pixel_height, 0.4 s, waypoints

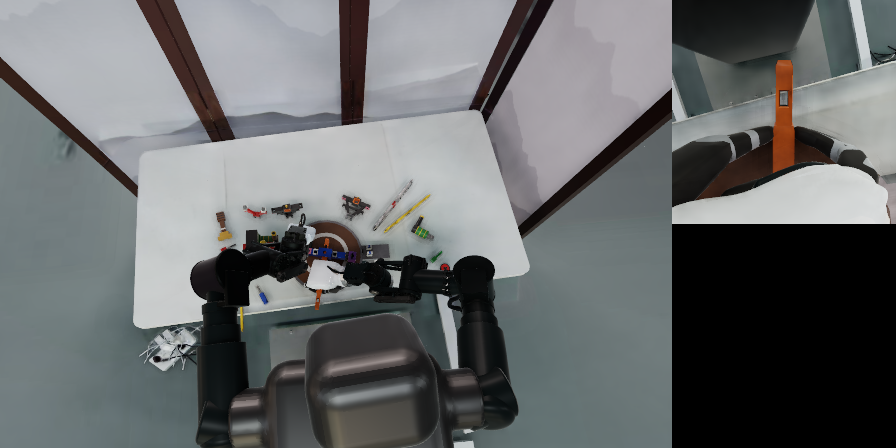R -67 1208 254, -5 97 -24, -99 -2 13, 14, tips -29 134 182, -34 166 190, -34 130 137, -57 133 135, -75 133 133. L -101 1209 376, 18 91 -37, 26 32 91, 21, tips 47 130 181, 53 167 189, 48 129 136, 70 130 131, 89 132 128. Camera 1244, -1 93 36, 100 2 0

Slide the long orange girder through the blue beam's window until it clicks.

R320289037500500500486t500500500i500500500 L309252035500500500479t500499500i500500500r500500500
